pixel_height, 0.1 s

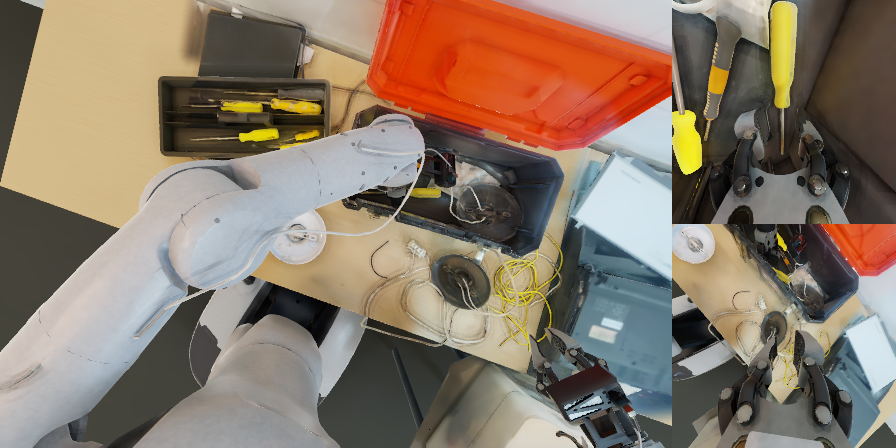R 313 469 -222, -26 74 62, 85 -14 52, 21. L 138 747 4, 22 94 -26, 1 -26 -96, 31. Camera 770, -1 100 -10, 100 1 0

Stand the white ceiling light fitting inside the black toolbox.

R541337301500500500499 L397190041500500500501
